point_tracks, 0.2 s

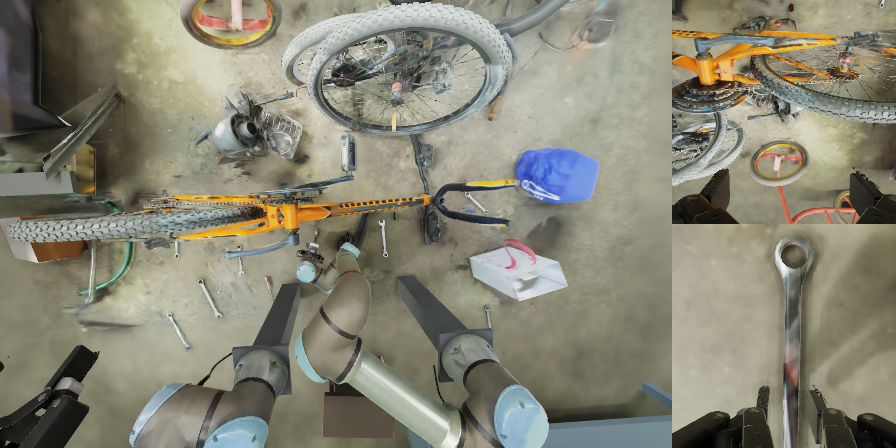R -127 149 1243, -3 -14 99, 95 30 7, 32. L -301 134 246, -9 -59 80, -99 10 -3, 88. Camera 1243, 3 13 -99
0: (309.6, 259.5, 1.125)
1: (306.5, 251.5, 1.241)
2: (316.1, 254.4, 1.245)
10: (-130.8, 554.4, 0.151)
11: (-14.0, 362.0, 0.245)
12: (95.1, 349.7, 0.248)

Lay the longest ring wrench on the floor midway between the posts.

0: (309.9, 259.2, 1.129)
1: (306.8, 251.3, 1.246)
2: (316.4, 254.2, 1.250)
